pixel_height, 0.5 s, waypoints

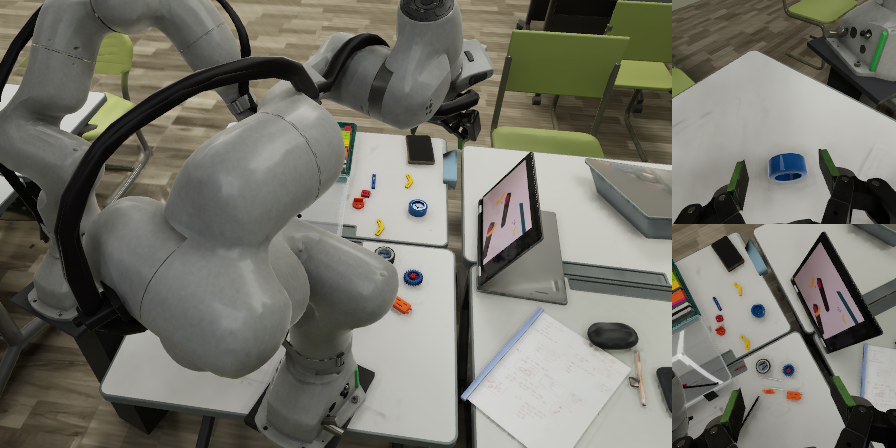R 190 569 831, 22 88 42, 88 1 -48, 87. L -231 886 795, -63 56 -54, -65 0 76, 76. Camera 962, 0 69 72, 100 0 0

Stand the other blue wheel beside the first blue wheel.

L310228090512437497499
